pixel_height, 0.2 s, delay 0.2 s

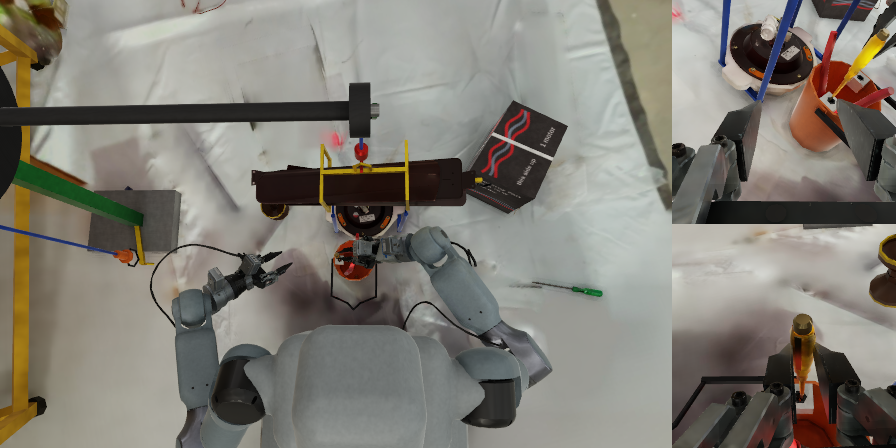R -77 1348 165, -82 58 -1, -2 0 100, 15. L -237 1324 154, 71 51 48, 67 -30 -68, 49. Camera 1591, -6 98 19, 100 6 0

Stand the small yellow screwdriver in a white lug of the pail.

R339256234500500500485 L284259267500500500501
